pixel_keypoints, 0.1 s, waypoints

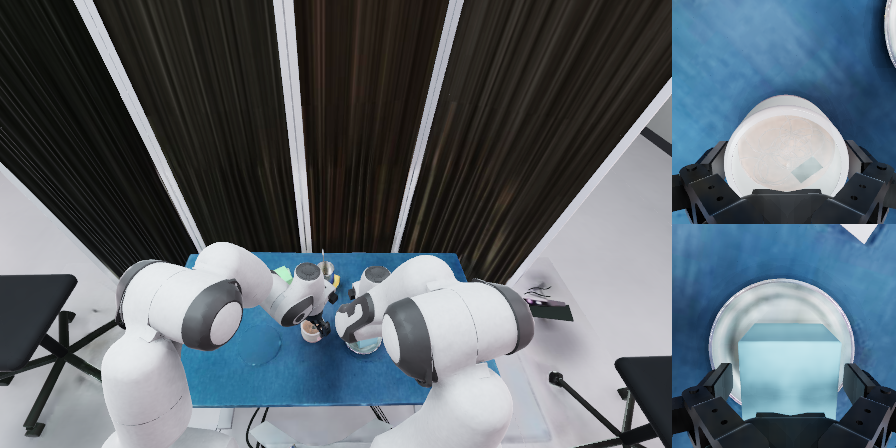R 101 362 1098, -3 70 72, 95 -20 24, 85. L -80 357 1120, -1 69 72, 75 48 -45, 85. Camera 1089, 3 -70 -71

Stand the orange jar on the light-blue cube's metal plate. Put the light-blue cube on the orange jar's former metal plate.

R533632502515664502543652501 L476627500488667500467639500
